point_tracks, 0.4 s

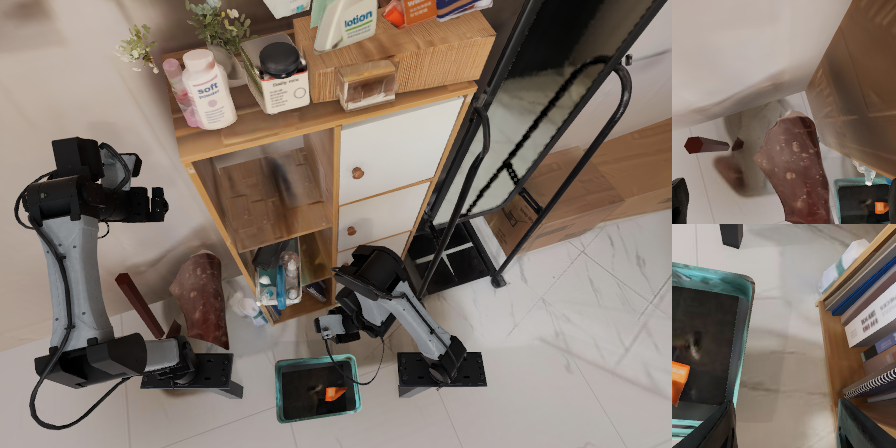R -19 315 1145, -61 38 69, -23 -92 30, 50. L -409 -36 797, -3 0 100, 100 -2 3, 98. Camera 1548, 1 -48 -88
0: (355.8, 320.8, 1.062)
1: (332.5, 341.0, 1.134)
2: (327.2, 317.3, 1.155)
10: (107.0, 203.6, 0.677)
11: (168.6, 206.3, 0.799)
12: (111.2, 207.6, 0.796)

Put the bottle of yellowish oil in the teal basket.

0: (358.9, 294.2, 1.041)
1: (321.7, 311.8, 1.082)
2: (317.4, 287.2, 1.088)
10: (107.0, 203.6, 0.677)
11: (168.5, 206.2, 0.799)
12: (111.2, 207.5, 0.796)
